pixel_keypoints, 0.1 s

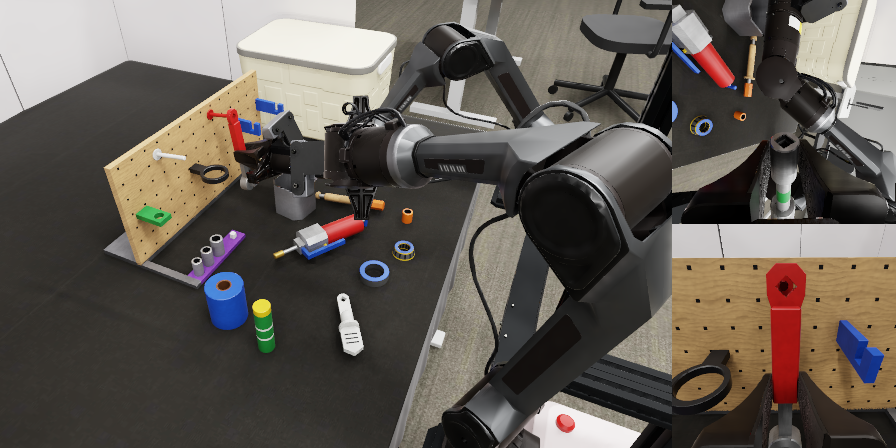R -180 -140 974, -90 -16 41, 42 -57 70, 20. L 41 -95 736, 12 -11 99, -1 -99 -11, 22. Camera 639, 1 -77 -64

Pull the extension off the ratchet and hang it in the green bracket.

R461405501405398508410391494 L522402500528394502528415498
